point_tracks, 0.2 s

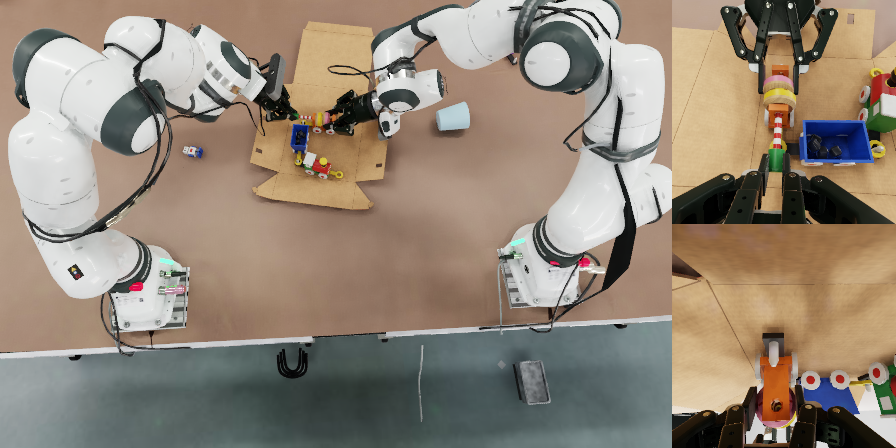R -23 -305 1246, -79 10 60, -11 95 -31, 41. L -128 -319 1236, 58 31 76, -11 95 -30, 16. Camera 1139, -1 -31 -95
0: (362.1, 109.1, 1.174)
1: (329.3, 111.1, 1.255)
2: (327.0, 129.1, 1.237)
10: (262.9, 92.0, 1.146)
11: (291.0, 119.9, 1.231)
12: (292.8, 109.1, 1.242)

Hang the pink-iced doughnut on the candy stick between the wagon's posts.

0: (362.7, 108.5, 1.169)
1: (329.8, 110.5, 1.251)
2: (327.5, 128.6, 1.232)
10: (262.8, 92.0, 1.146)
11: (291.4, 117.5, 1.233)
12: (292.4, 111.5, 1.240)
